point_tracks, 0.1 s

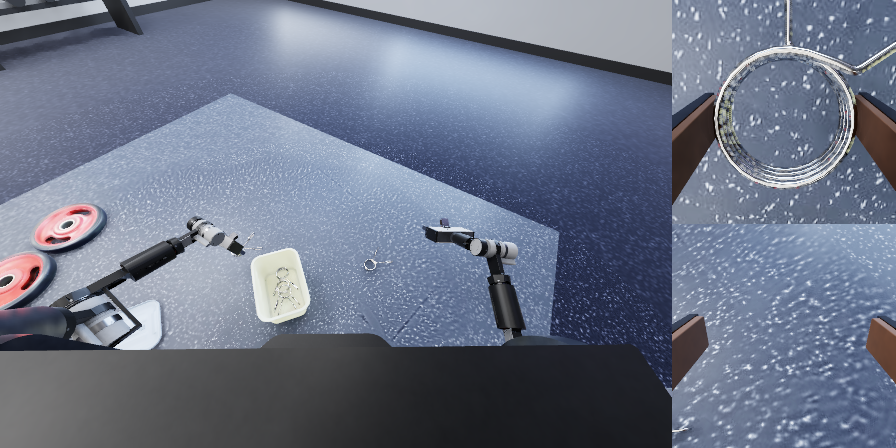R 421 17 984, -5 -19 98, 100 1 5, 74. L -451 118 1044, 8 40 91, 89 39 -25, 59. Base. Camera 1028, 3 -58 -81
0: (448.6, 234.4, 0.866)
1: (423.0, 227.9, 0.982)
2: (444.3, 228.1, 0.987)
10: (223.2, 241.1, 0.934)
11: (244.0, 253.5, 1.034)
12: (230.6, 246.2, 1.053)
base: (0.000, 0.000, 0.000)

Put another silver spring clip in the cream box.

0: (448.6, 234.4, 0.866)
1: (423.0, 227.8, 0.981)
2: (444.4, 228.1, 0.986)
10: (223.8, 240.0, 0.895)
11: (241.4, 250.5, 1.001)
12: (234.1, 247.8, 1.008)
